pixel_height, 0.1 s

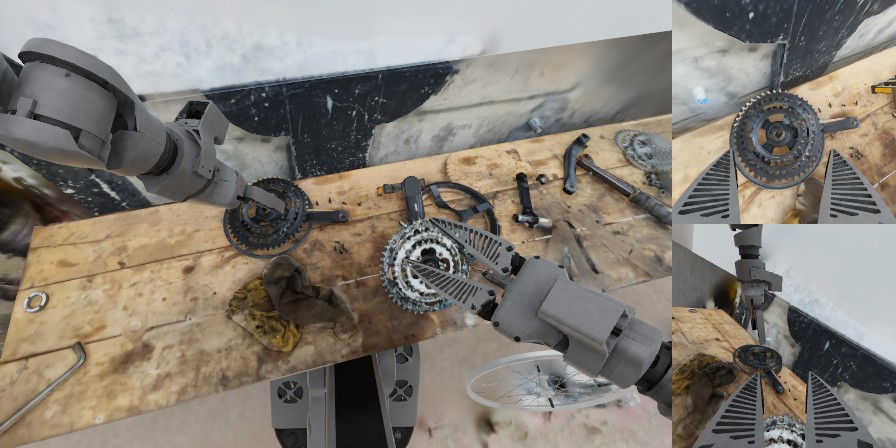R 137 388 171, -69 32 64, 54 -37 76, 59. L -154 491 300, 18 94 30, 97 -12 -22, 118. Camera 608, 2 89 46, 100 -2 0

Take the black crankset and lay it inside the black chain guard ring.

R427245220500500500501 L245201128503502501501
